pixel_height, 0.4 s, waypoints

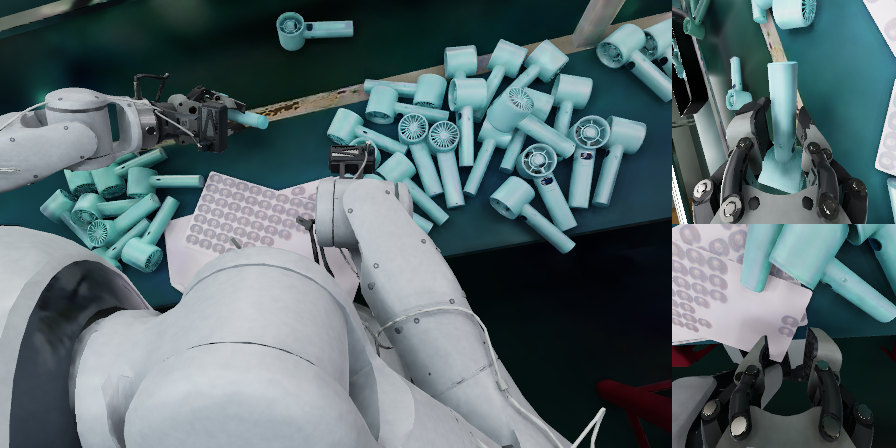R -93 720 150, -14 98 13, 99 14 -1, 38. L -299 674 354, 66 66 35, -20 61 -77, 25. Camera 800, -18 96 22, 98 18 0

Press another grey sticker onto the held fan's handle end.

R360242059489521494499 L237112127503500493484
